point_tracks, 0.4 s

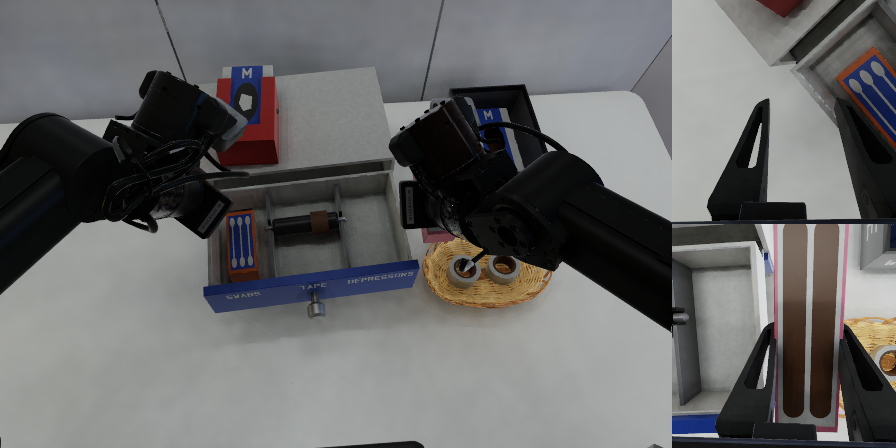R 118 -34 594, -4 -14 99, 100 -7 3, 36. L -166 -36 597, 1 -2 100, 80 60 1, 43. Camera 686, 0 -47 -88
0: (464.7, 206.4, 0.475)
1: (411.7, 197.5, 0.593)
2: (458.0, 194.3, 0.595)
10: (161.9, 189.0, 0.477)
11: (218.8, 209.3, 0.597)
12: (177.0, 178.1, 0.596)

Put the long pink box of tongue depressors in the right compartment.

0: (428.1, 216.2, 0.474)
1: (384.2, 204.4, 0.591)
2: (421.1, 200.5, 0.593)
10: (146.8, 183.0, 0.480)
11: (206.3, 204.4, 0.600)
12: (170.3, 168.3, 0.600)
